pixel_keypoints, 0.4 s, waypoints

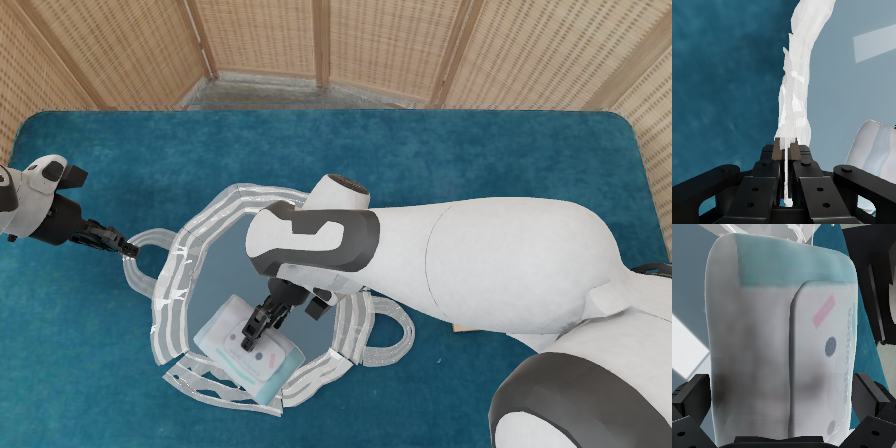R -133 198 784, -46 79 41, -40 22 -89, 85. L -369 45 772, 52 41 75, 82 -1 -57, 2. Camera 856, 2 -35 -94

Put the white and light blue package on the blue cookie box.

R449598508438649511403690507 L226496500295539502291538498
